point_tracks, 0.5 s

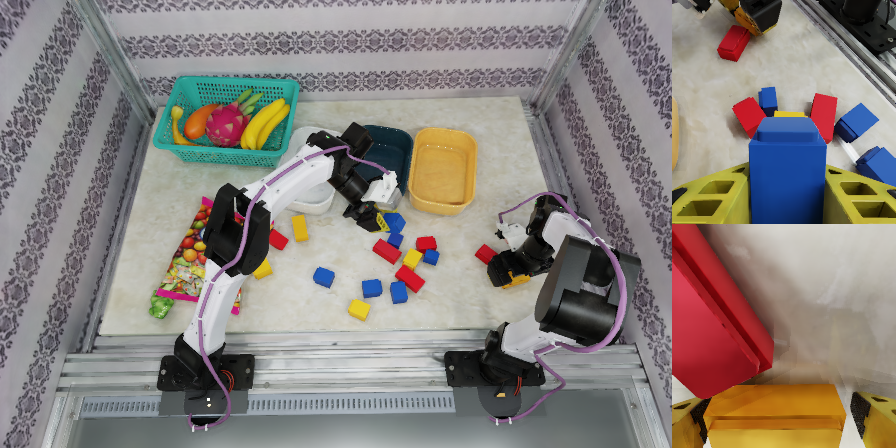R 416 118 983, 2 50 87, 96 -26 13, 79. L 115 -6 924, 70 63 33, -48 76 -43, 31. Camera 939, -2 -49 -87
0: (534.6, 252.2, 0.879)
1: (495.1, 280.8, 0.976)
2: (533.6, 269.0, 0.989)
10: (350.6, 185.0, 0.885)
11: (383.2, 230.2, 0.914)
12: (393.2, 212.6, 0.935)

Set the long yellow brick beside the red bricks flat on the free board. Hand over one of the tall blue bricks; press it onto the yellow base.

0: (536.9, 249.6, 0.859)
1: (494.5, 278.8, 0.955)
2: (534.4, 268.7, 0.969)
10: (350.7, 185.0, 0.884)
11: (386.7, 224.9, 0.918)
12: (390.7, 217.9, 0.927)
